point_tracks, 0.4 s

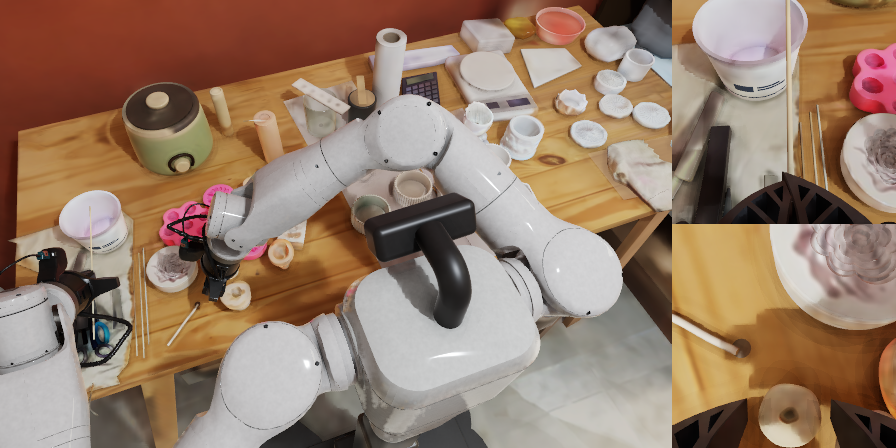R -250 121 979, -38 50 77, 2 -83 55, 40. L -441 97 850, -17 -15 98, 97 -21 13, 2. Camera 931, 0 -55 -83
0: (227.1, 256.3, 0.886)
1: (212.8, 295.7, 0.963)
2: (217.4, 269.6, 0.996)
10: (63.7, 297.9, 0.733)
11: (96.4, 276.6, 0.852)
12: (83.8, 279.3, 0.849)

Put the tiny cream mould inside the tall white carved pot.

0: (227.1, 259.0, 0.895)
1: (214.8, 289.1, 0.983)
2: (216.3, 280.4, 0.994)
10: (63.7, 297.9, 0.733)
11: (95.9, 276.7, 0.852)
12: (84.3, 279.2, 0.849)
